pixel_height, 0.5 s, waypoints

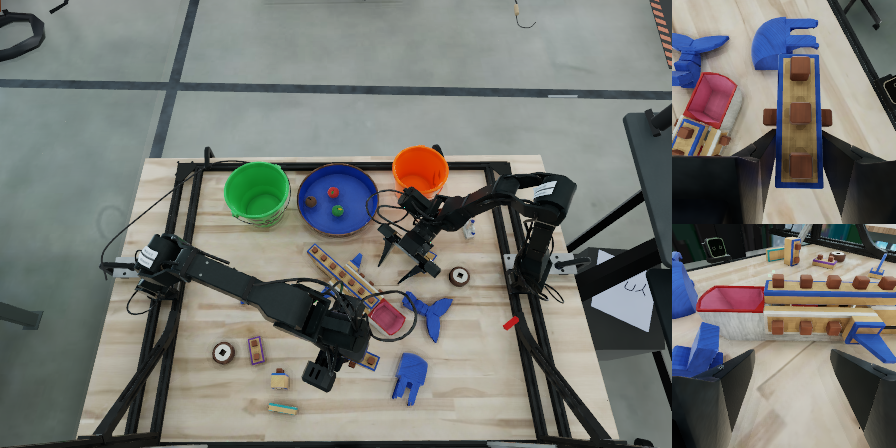R 126 975 326, -63 42 -65, -72 -3 69, 62. L 11 877 118, 40 90 -17, -41 1 -91, 31. Camera 1021, -1 90 43, 100 2 0

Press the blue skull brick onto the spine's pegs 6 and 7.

R391272046500500500500 L364305116498530498484
